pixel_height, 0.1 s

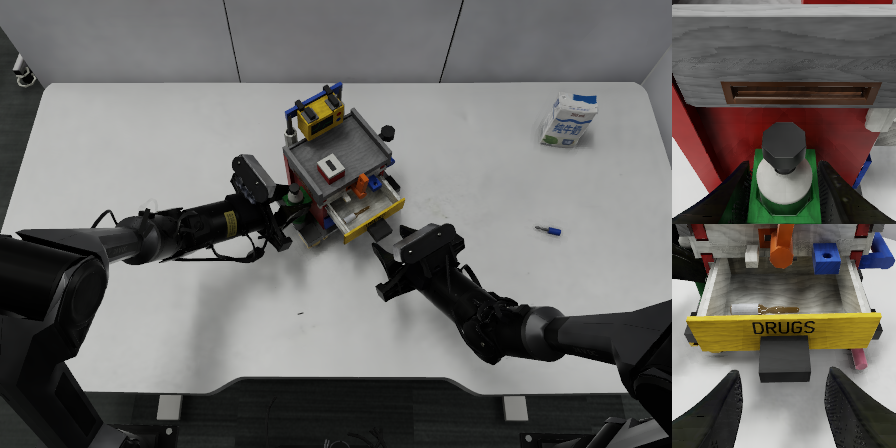R 84 732 317, -50 46 73, 82 0 57, 44. L -65 744 394, 72 49 49, 56 1 -83, 32. Camera 840, 0 90 43, 100 0 0

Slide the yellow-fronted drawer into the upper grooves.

R389238104500500500501 L296201096500500500468
